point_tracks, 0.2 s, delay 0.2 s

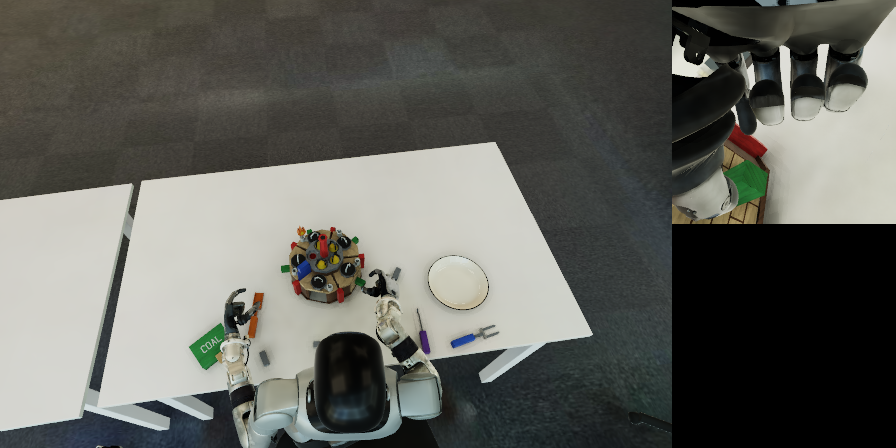R 95 175 1150, -63 8 77, -51 70 -49, 40, tips -14 -71 137, -15 -123 135, 2 -82 86, 16 -84 82, 28 -86 76. L -238 208 1076, 67 -69 27, -72 -53 44, 50, tips 13 66 138, 10 129 135, 17 82 84, 30 83 78, 44 87 71. Camera 1121, -2 -56 -83
0: (398.3, 284.4, 1.058)
1: (372.4, 275.0, 1.165)
2: (363.0, 290.6, 1.135)
3: (-0.014, -0.071, 0.137)
4: (-0.015, -0.123, 0.135)
5: (0.002, -0.082, 0.086)
6: (0.016, -0.084, 0.082)
7: (0.028, -0.086, 0.076)
10: (218.1, 331.7, 1.044)
11: (242.9, 291.2, 1.092)
12: (258.5, 306.6, 1.061)
13: (0.013, 0.066, 0.138)
14: (0.010, 0.129, 0.135)
15: (0.017, 0.082, 0.084)
16: (0.030, 0.083, 0.078)
17: (0.044, 0.087, 0.071)

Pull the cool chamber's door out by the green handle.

0: (394.2, 281.8, 1.061)
1: (369.8, 274.4, 1.170)
2: (361.0, 289.4, 1.142)
3: (-0.014, -0.070, 0.137)
10: (218.2, 331.6, 1.044)
11: (243.2, 291.3, 1.091)
12: (258.3, 306.3, 1.062)
